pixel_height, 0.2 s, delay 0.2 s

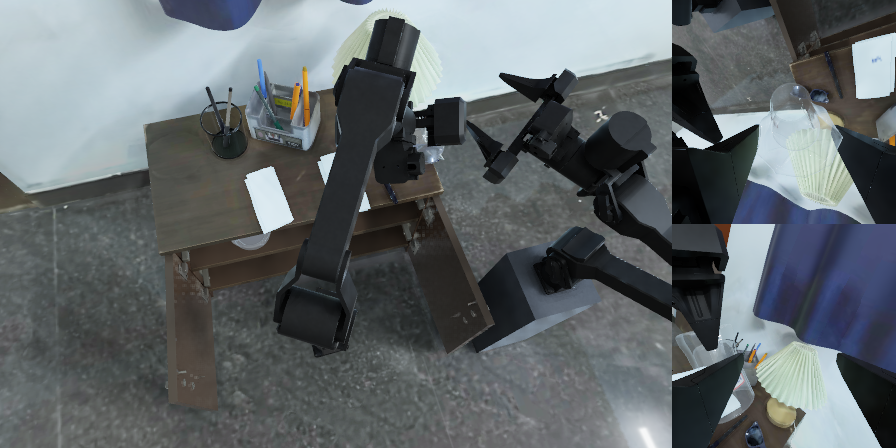R 239 593 469, -78 -7 62, 60 -34 72, 86. L 123 626 431, 40 84 36, -92 37 16, 63. Camera 900, 1 91 41, 100 -1 0

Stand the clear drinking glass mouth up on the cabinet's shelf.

R487121303517489506500 L411134274500500500459
